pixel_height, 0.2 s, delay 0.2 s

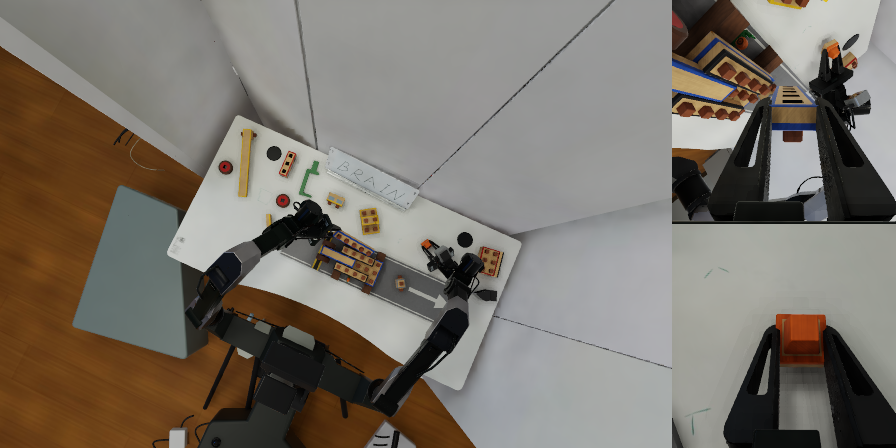R 341 1400 67, -50 50 71, 82 0 58, 31. L -1 1264 107, 71 71 -2, 59 -58 56, 31. Camera 1430, 0 99 11, 100 0 0

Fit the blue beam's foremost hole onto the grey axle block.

R427246017500499500470 L335232166500500500469
